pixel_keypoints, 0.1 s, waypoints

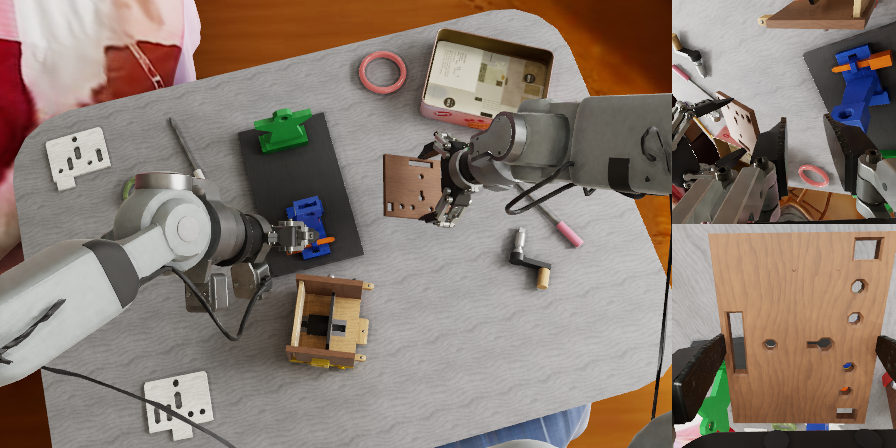R 127 -53 1193, -41 16 90, 0 98 -18, 93. L -42 15 1075, 47 0 88, -88 0 47, 24. Camera 1254, 0 -33 -95

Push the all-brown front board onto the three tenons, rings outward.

R618426488577421487578490493 L418516499456513498486512495
